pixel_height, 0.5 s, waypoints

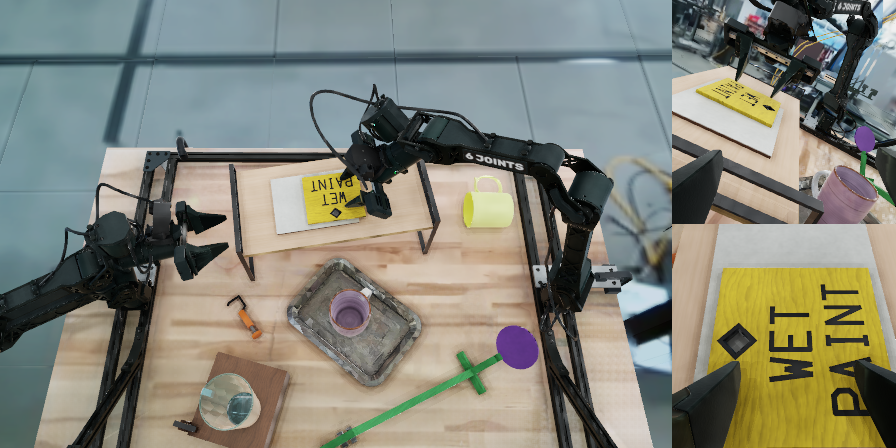R 15 894 496, -69 72 -11, -16 0 99, 61. L -228 862 388, 96 1 26, 24 -45 -86, 81. Camera 1072, -1 91 43, 100 1 0

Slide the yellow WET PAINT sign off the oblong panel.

R332192181500501503499
